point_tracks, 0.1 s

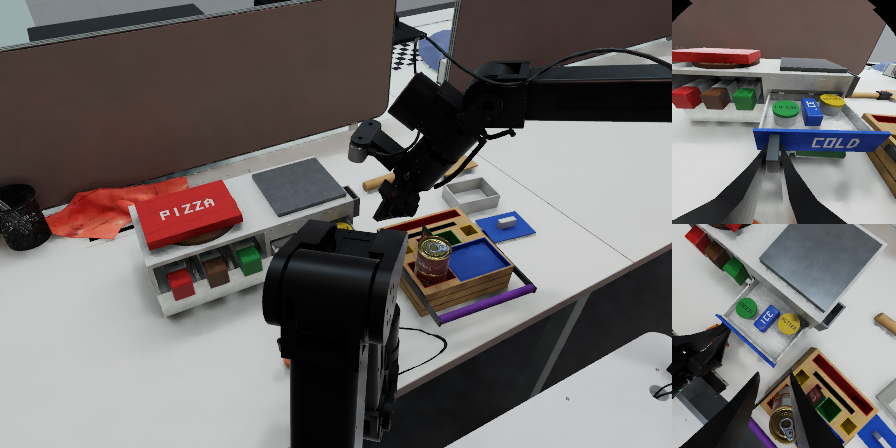R 74 -23 741, -48 55 68, 38 -57 73, 33. L -34 107 738, -45 -41 79, 89 -30 35, 12. Camera 631, 0 -76 -65
0: (432.1, 158.9, 0.659)
1: (378.5, 219.0, 0.721)
2: (389.0, 200.1, 0.760)
10: (351.1, 341.6, 0.643)
11: (323.4, 290.5, 0.744)
12: (304.5, 297.7, 0.733)

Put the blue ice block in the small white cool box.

0: (393.0, 166.3, 0.654)
1: (340.4, 217.9, 0.727)
2: (362.3, 205.0, 0.761)
10: (351.2, 341.5, 0.643)
11: (319.9, 291.9, 0.742)
12: (308.1, 296.4, 0.735)
